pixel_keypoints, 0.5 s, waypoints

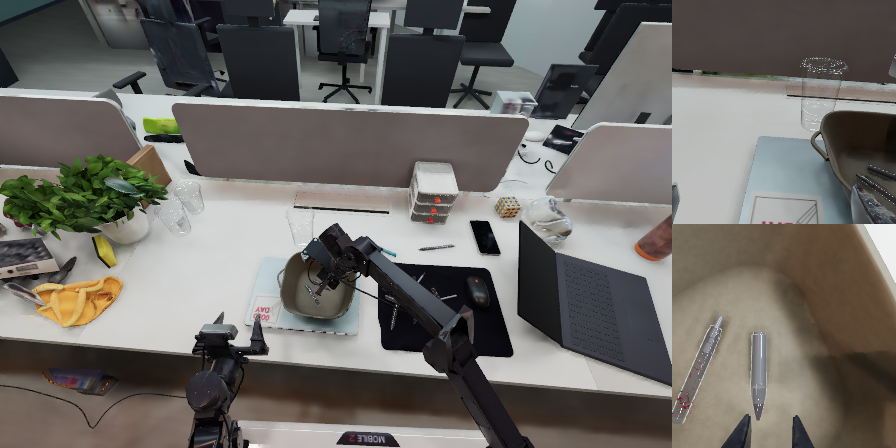R -23 149 879, -32 35 88, 57 -67 48, 21. L -229 225 721, 4 -73 69, 100 -2 -7, 86. Camera 859, 1 -66 -75

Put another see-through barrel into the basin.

R565553441541582446552565451 L390721500
